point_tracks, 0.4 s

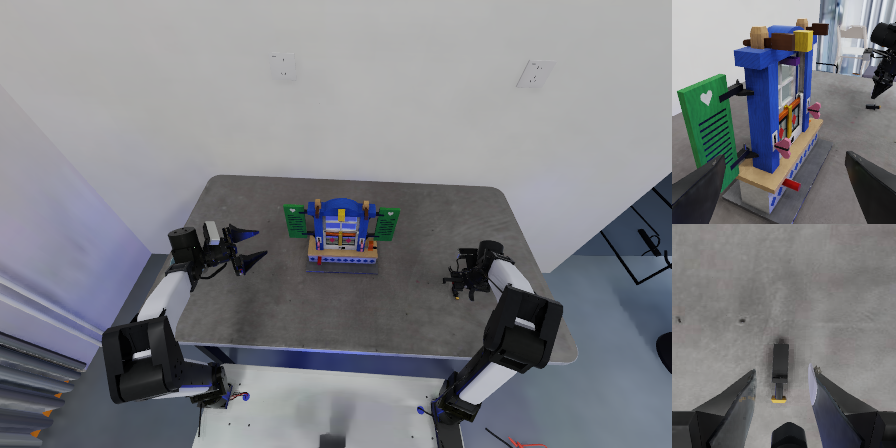R 411 205 920, -1 41 91, 100 2 0, 32. L -219 54 791, 88 -24 40, 45 68 -58, 75. Camera 890, 1 -64 -77
0: (477.6, 277.3, 0.811)
1: (452.6, 285.9, 0.920)
2: (468.4, 286.2, 0.920)
10: (214.3, 255.4, 0.743)
11: (264.0, 255.7, 0.763)
12: (254.3, 231.4, 0.818)

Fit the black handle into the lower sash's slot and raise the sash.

0: (482.1, 296.2, 0.787)
1: (454.7, 294.0, 0.905)
2: (470.5, 294.7, 0.905)
10: (214.3, 255.4, 0.743)
11: (264.0, 255.8, 0.763)
12: (254.3, 231.3, 0.818)
